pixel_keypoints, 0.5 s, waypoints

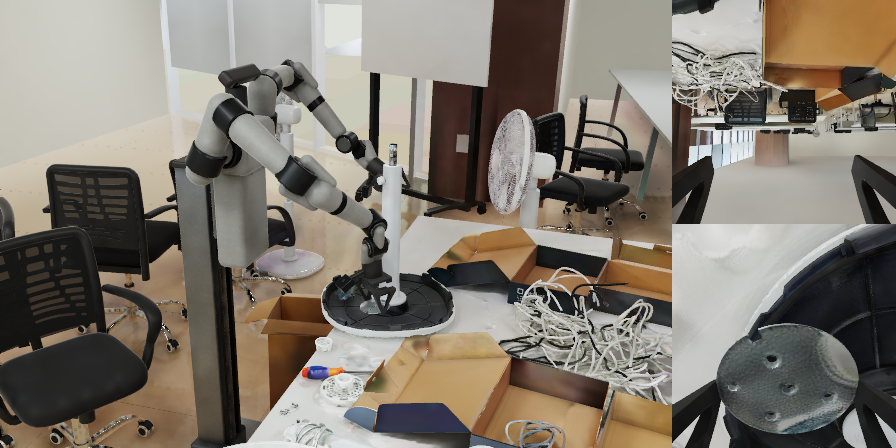R 110 222 1919, 10 93 36, -47 -27 84, 84. L 216 -112 2223, 75 65 -12, 41 -31 86, 88. Camera 965, 0 -94 -34

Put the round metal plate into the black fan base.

R537564529548625540533615518 L538413500571441502559456498
